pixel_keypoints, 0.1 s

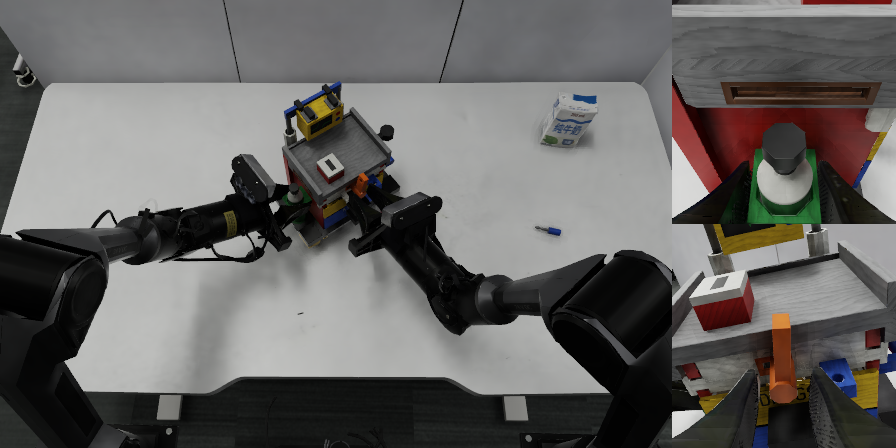R 43 -42 797, -56 -67 49, 83 -41 39, 27. L -64 -38 842, 72 -23 66, 56 75 -35, 32. Camera 840, 0 -43 -90

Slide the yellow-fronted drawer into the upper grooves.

R578540501520465505537453497 L397490500464472507457458493
